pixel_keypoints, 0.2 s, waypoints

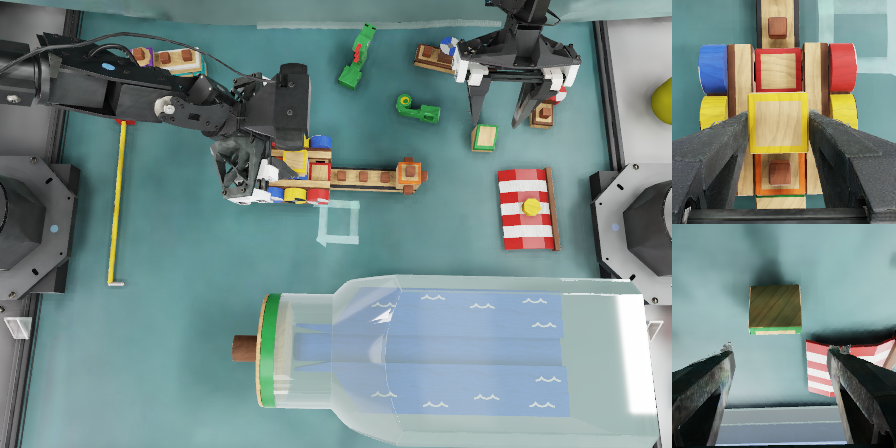R 229 -155 654, -3 66 75, 100 5 -1, 51. L -62 -86 615, 52 19 83, -5 98 -20, 30. Camera 667, 1 -21 -98

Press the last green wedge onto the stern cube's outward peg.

R687216500637337500682340500 L390358509453417513454396503
